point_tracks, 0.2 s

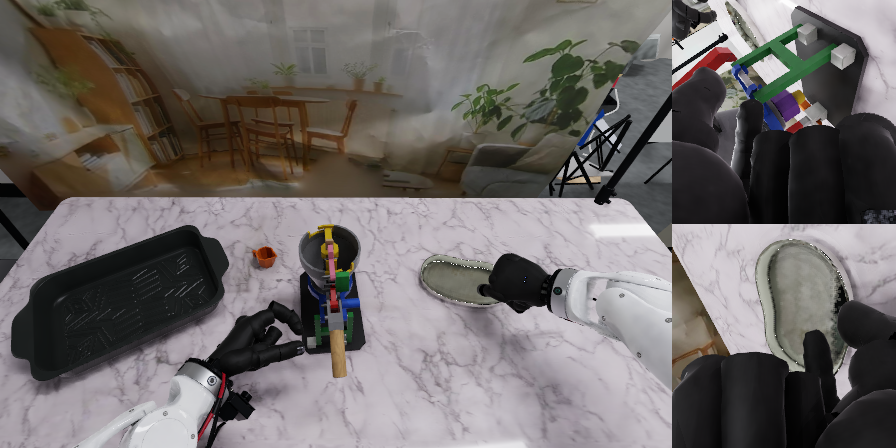R 335 146 738, 11 57 81, 64 58 -50, 19, tips -14 -134 184, 0 -163 192, -24 -135 99, -2 -129 88, 10 -129 84. L -60 188 603, 99 -6 9, -10 -44 89, 20, tips -11 142 196, 0 163 186, -23 135 90, -9 132 79, 7 126 76. Camera 705, 1 -68 -73
0: (518.3, 267.8, 0.641)
1: (492.6, 289.6, 0.748)
2: (509.0, 302.5, 0.728)
3: (-0.014, -0.134, 0.184)
4: (0.000, -0.163, 0.192)
5: (-0.024, -0.135, 0.099)
6: (-0.002, -0.129, 0.088)
7: (0.010, -0.129, 0.084)
10: (225.9, 343.5, 0.593)
11: (299.5, 329.1, 0.621)
12: (299.8, 346.1, 0.585)
13: (-0.011, 0.142, 0.196)
14: (0.000, 0.163, 0.186)
15: (-0.023, 0.135, 0.090)
16: (-0.009, 0.132, 0.079)
17: (0.007, 0.126, 0.076)

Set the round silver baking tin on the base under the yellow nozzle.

0: (517.6, 269.7, 0.644)
1: (493.6, 289.5, 0.753)
2: (511.6, 303.2, 0.732)
4: (0.000, -0.163, 0.191)
10: (225.9, 343.5, 0.593)
11: (299.5, 328.3, 0.622)
12: (299.8, 347.0, 0.583)
13: (-0.011, 0.143, 0.195)
14: (0.001, 0.162, 0.185)
